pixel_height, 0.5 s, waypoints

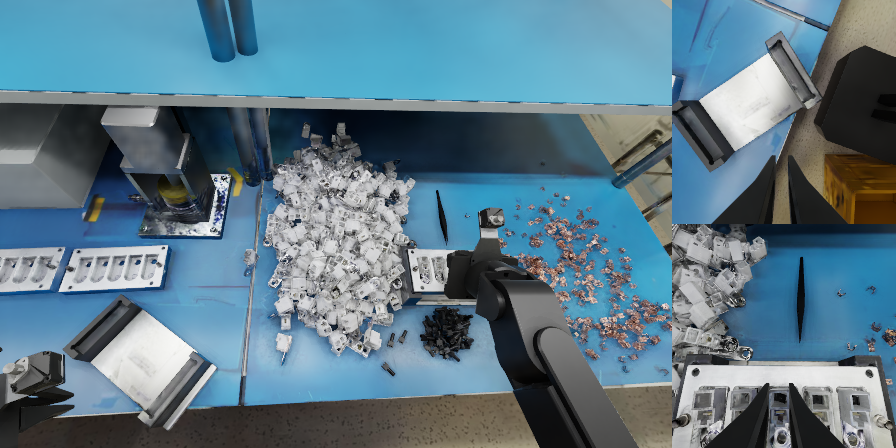R 248 482 221, -2 74 67, 100 0 2, 14. L -273 420 1, 31 94 14, 41 0 -91, 9. Camera 553, 7 86 51, 100 -8 0

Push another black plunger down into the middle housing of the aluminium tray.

R458259076500500500495 L059405133500500500500
